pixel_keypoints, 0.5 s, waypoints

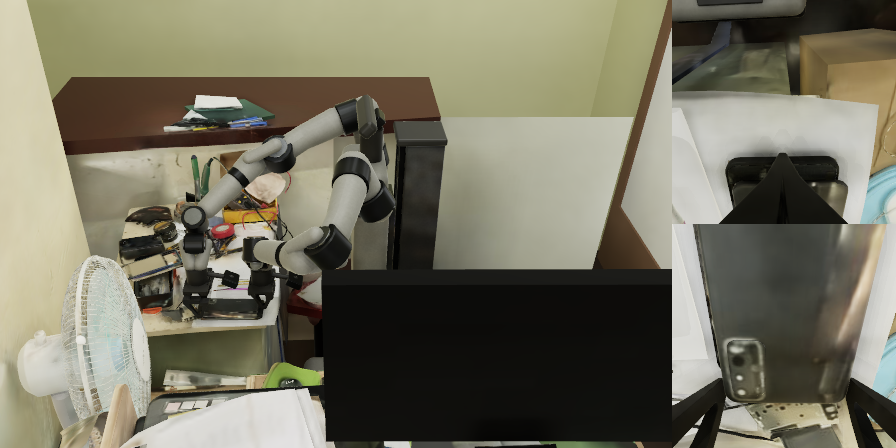R -368 222 1838, -1 82 57, 1 57 -82, 76. L -199 223 1842, -1 83 56, -2 56 -83, 0. Base. Camera 1245, 0 -83 -56

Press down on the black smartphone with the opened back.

R362569499370602502364640496 L427572501429627500430619500 B500500499
